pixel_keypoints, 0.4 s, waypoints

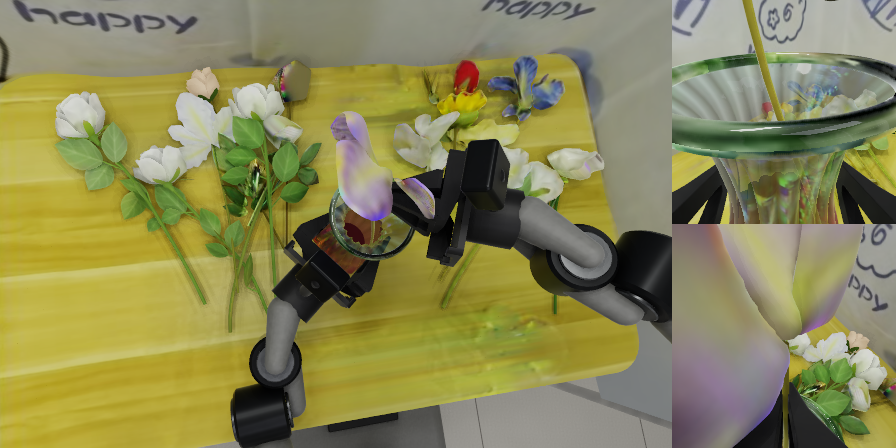R 39 -30 411, -96 -19 19, 24 -94 24, 3. L 34 2 515, 67 -71 21, 73 68 0, 64. Camera 658, 13 -16 -98

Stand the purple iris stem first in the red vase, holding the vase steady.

R651493537531471532535447529 L462610501549535500505472500
